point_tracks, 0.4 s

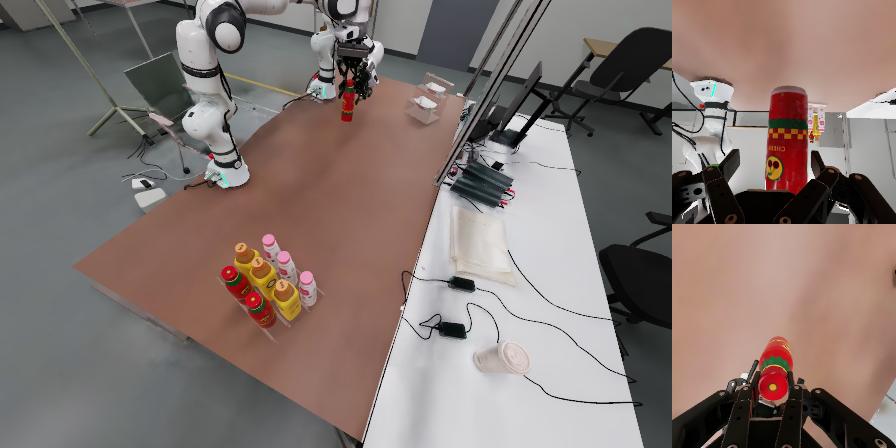R 65 -643 1037, -6 59 81, -100 -9 -1, 36. L 56 -609 1120, -47 87 -18, 88 43 -22, 86. Camera 875, 6 -58 -81
0: (353.4, 51.7, 0.940)
1: (356.3, 83.8, 1.037)
2: (344.1, 82.6, 1.036)
10: (358.3, 82.2, 1.142)
11: (356.9, 103.9, 1.108)
12: (337.9, 97.3, 1.132)

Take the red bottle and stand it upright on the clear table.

0: (353.4, 51.7, 0.940)
1: (352.3, 83.4, 1.037)
2: (348.0, 83.0, 1.036)
10: (358.1, 88.0, 1.136)
11: (356.8, 109.6, 1.101)
12: (337.7, 103.1, 1.126)
